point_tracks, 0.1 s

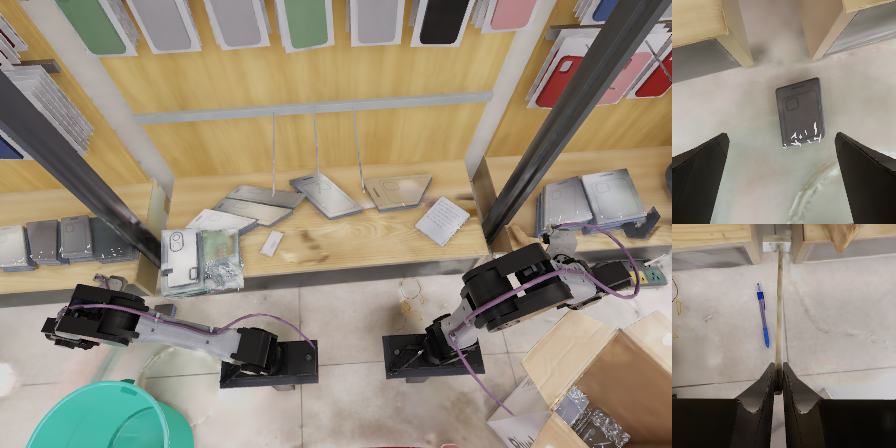R 487 136 992, 6 -22 97, 100 1 -6, 6. L -580 248 1166, 15 -33 93, 99 13 -12, 80. Camera 1282, -2 -48 -88
0: (558.1, 299.0, 0.876)
1: (529.6, 279.2, 0.993)
2: (540.4, 279.4, 0.992)
10: (105.9, 334.3, 1.054)
11: (150.6, 312.7, 1.160)
12: (118.3, 307.4, 1.171)

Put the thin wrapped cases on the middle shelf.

0: (558.7, 298.5, 0.874)
1: (531.2, 279.0, 0.991)
2: (539.6, 279.1, 0.990)
10: (111.8, 336.2, 1.079)
11: (155.3, 313.7, 1.183)
12: (123.3, 307.0, 1.194)
